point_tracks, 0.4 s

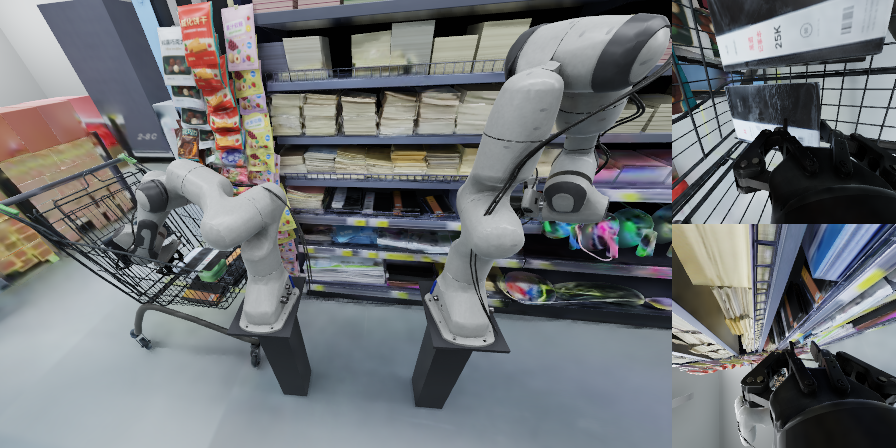R 535 -70 941, -62 -9 78, 29 90 33, 35. L -807 232 1258, 26 59 76, -28 80 -53, 59. Camera 689, -6 -81 -58
0: (510.1, 207.0, 0.848)
1: (472.9, 199.4, 0.932)
2: (474.4, 212.4, 0.951)
10: (162.1, 257.5, 1.167)
11: (175.9, 275.7, 1.238)
12: (185.3, 262.0, 1.279)

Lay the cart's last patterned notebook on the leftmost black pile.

0: (510.2, 207.0, 0.848)
1: (473.0, 199.4, 0.932)
2: (474.4, 212.4, 0.951)
10: (163.5, 257.1, 1.173)
11: (177.4, 275.0, 1.245)
12: (186.8, 261.3, 1.286)
